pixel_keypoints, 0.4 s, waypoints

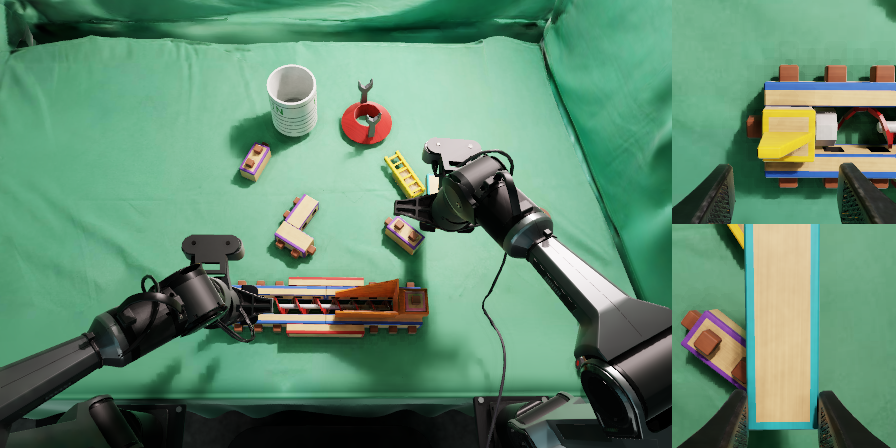R 164 -6 799, -1 19 98, 100 7 -1, 31. L -161 121 764, -1 13 99, 100 0 1, 47. Camera 851, 1 -38 -92

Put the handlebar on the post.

R602623387578620405591621406 L377622500418618500371618500
